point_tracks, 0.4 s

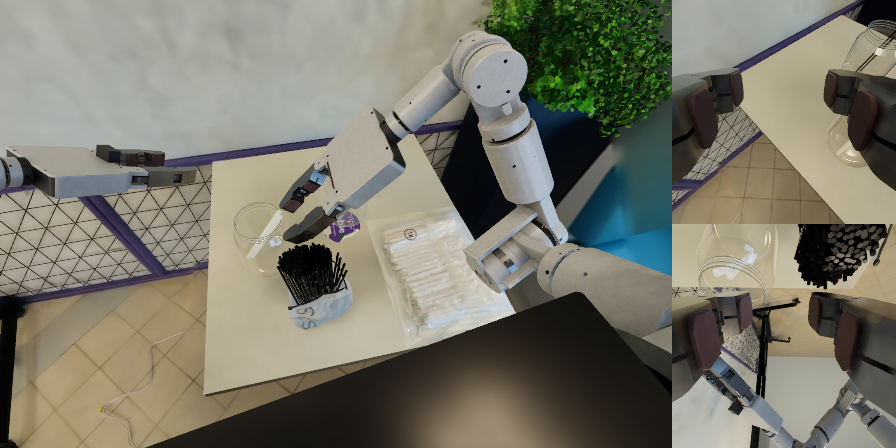R -100 -6 694, -67 54 51, 16 78 -61, 72. L -392 -140 780, 43 -19 88, 84 43 -32, 100. Base. Head -19 55. Camera 820, 0 -60 -80
0: (326.3, 188.6, 0.633)
1: (288.4, 205.7, 0.721)
2: (291.6, 238.5, 0.666)
10: (125.7, 168.3, 0.674)
11: (192.6, 176.0, 0.761)
12: (159.0, 157.5, 0.799)
base: (0.000, 0.000, 0.000)
head: (-0.328, 0.964)

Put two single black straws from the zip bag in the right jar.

0: (326.2, 188.6, 0.633)
1: (288.3, 205.8, 0.721)
2: (291.5, 238.4, 0.666)
10: (125.7, 168.4, 0.674)
11: (192.6, 176.1, 0.761)
12: (159.1, 157.5, 0.799)
base: (-0.014, -0.014, 0.012)
head: (-0.326, 0.962)
